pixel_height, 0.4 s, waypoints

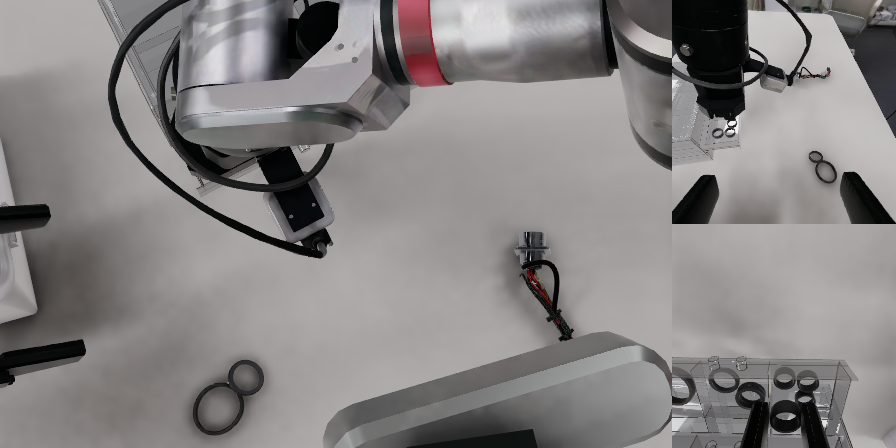R -73 755 257, -5 99 10, -87 0 -48, 22. L -199 643 109, 82 52 25, 31 -4 -95, 88. Camera 848, 0 97 23, 100 0 0

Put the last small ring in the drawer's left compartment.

R242119082500501500490
